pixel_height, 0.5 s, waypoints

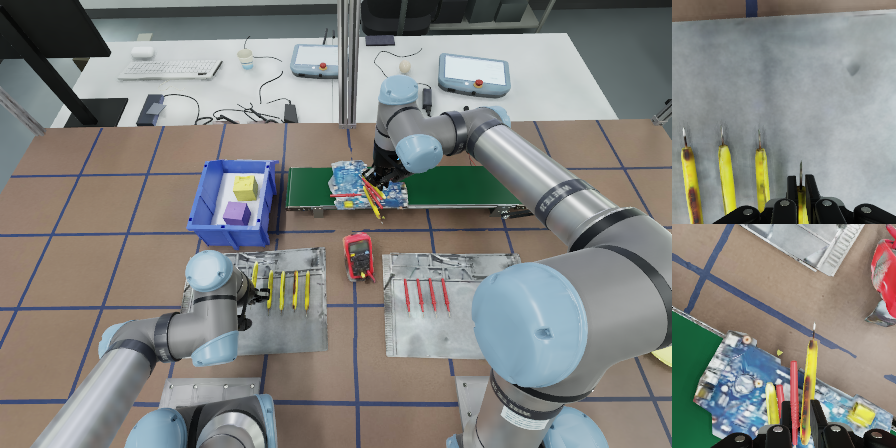R 119 750 552, 0 100 0, -86 0 -50, 17. L -236 859 260, 0 99 12, -100 0 -1, 9. Camera 930, -1 87 50, 100 1 0

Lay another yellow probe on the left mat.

R383186180500500500501 L251302062500500500491
